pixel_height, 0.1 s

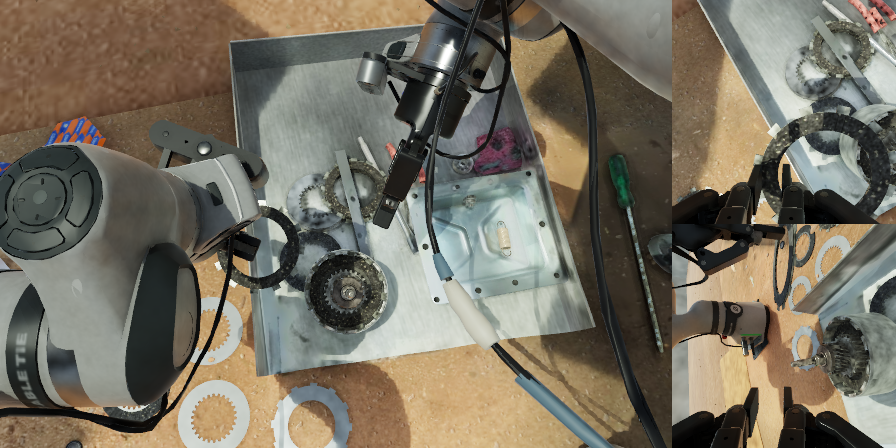R 60 544 226, -37 52 -77, 13 85 51, 25. L -147 580 214, 6 95 30, 93 5 -37, 21. Camera 784, 0 93 37, 100 0 0

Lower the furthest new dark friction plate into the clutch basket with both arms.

R379224232499498501499 L267251206512501497479
